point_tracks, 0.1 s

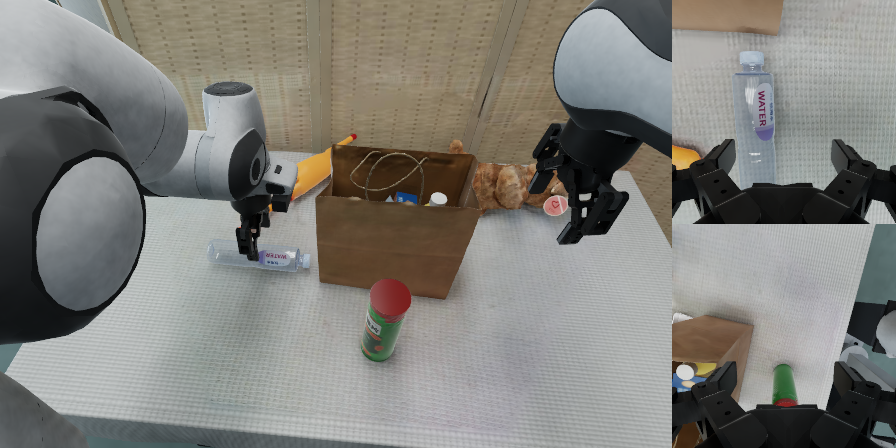R 289 -15 538, -4 66 75, 9 75 -65, 85. L -155 33 811, 0 70 72, -12 71 -69, 85. Camera 789, 3 -63 -78
0: (598.0, 140.2, 0.447)
1: (534.6, 185.9, 0.572)
2: (569.2, 243.5, 0.504)
10: (250.4, 196.1, 0.725)
11: (252.6, 260.3, 0.775)
12: (265.6, 222.1, 0.847)

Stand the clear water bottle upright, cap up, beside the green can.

0: (597.9, 140.3, 0.448)
1: (534.5, 185.9, 0.572)
2: (569.1, 243.6, 0.504)
10: (257.0, 190.4, 0.754)
11: (254.2, 253.1, 0.801)
12: (266.6, 217.5, 0.875)
